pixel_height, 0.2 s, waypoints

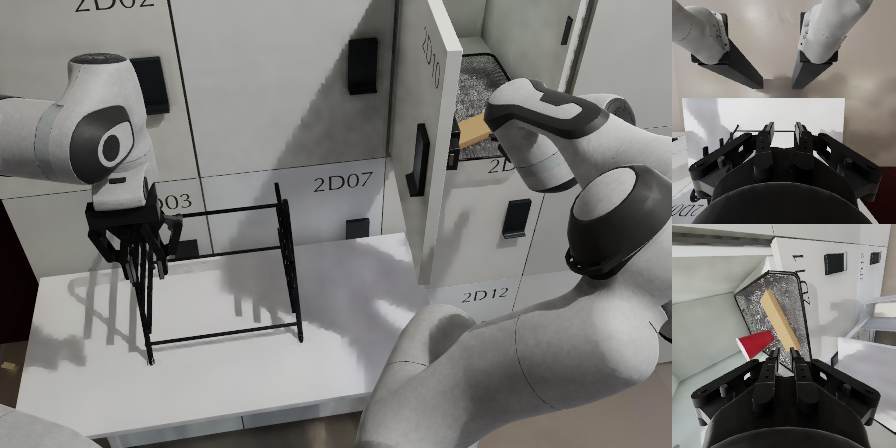R 311 746 1069, -31 58 76, -13 76 -63, 17. L -287 744 703, 2 99 -16, -98 -1 -18, 36. Camera 1063, 0 68 73, 100 0 0

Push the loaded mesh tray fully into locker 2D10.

R499135309499510523499 L146269319500500500501
